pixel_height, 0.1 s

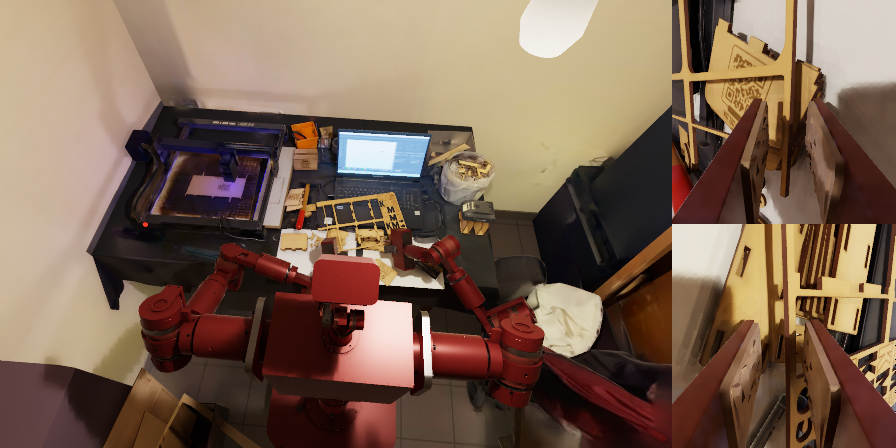R 221 1229 669, -34 75 56, -13 -63 76, 17. L 18 1223 632, 15 74 65, 14 64 -76, 16. Camera 1268, 1 85 53, 100 -2 0

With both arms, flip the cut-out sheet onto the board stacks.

R388245037500499500490 L336252043500500500491
